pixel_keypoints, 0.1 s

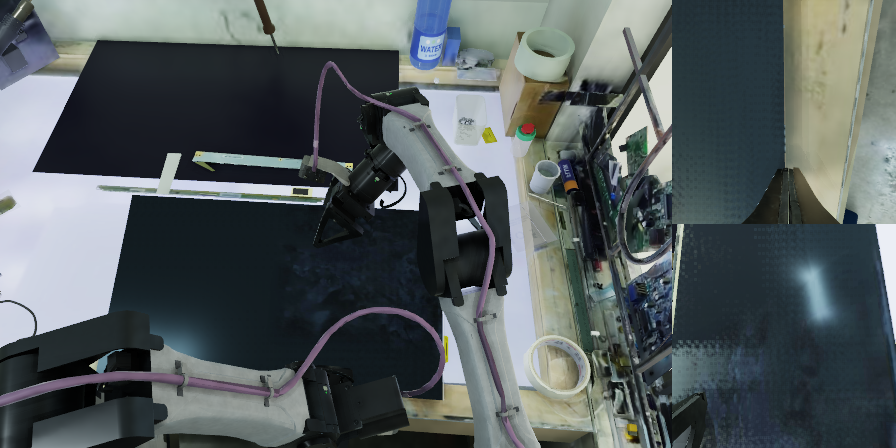R -20 6 871, -65 66 38, 7 -44 90, 86. L -9 249 783, 5 12 99, -7 99 -12, 0. Camera 804, 0 -55 -84

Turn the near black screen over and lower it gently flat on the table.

R535440524485540520492495523 L484783506488769504490748505
